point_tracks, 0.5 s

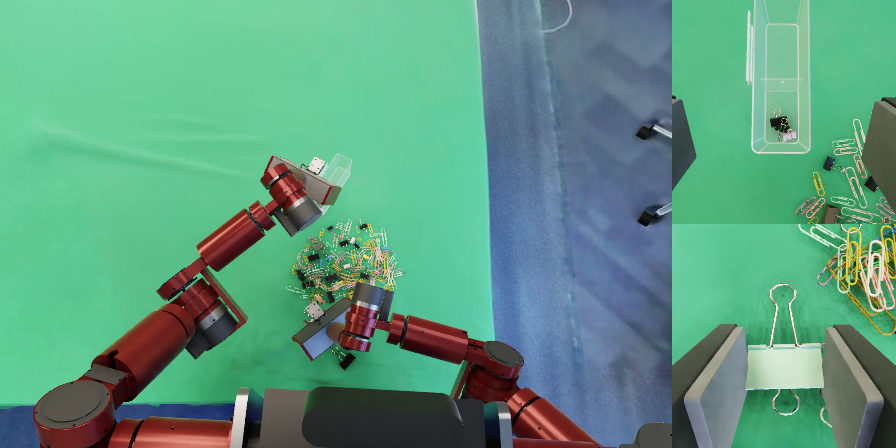R -46 223 1253, -30 2 95, 79 -56 26, 31. L -44 -96 1268, 25 -3 97, 86 46 -21, 70. Camera 1262, 0 -40 -92
0: (331.3, 328.9, 1.139)
1: (307.6, 327.1, 1.247)
2: (325.0, 313.8, 1.260)
10: (301.3, 180.5, 1.151)
11: (333.8, 191.5, 1.258)
12: (301.0, 174.4, 1.277)

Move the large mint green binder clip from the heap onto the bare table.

0: (335.0, 324.3, 1.099)
1: (313.2, 318.9, 1.211)
2: (330.2, 309.3, 1.220)
10: (301.3, 180.5, 1.152)
11: (333.7, 191.4, 1.258)
12: (301.0, 174.4, 1.277)
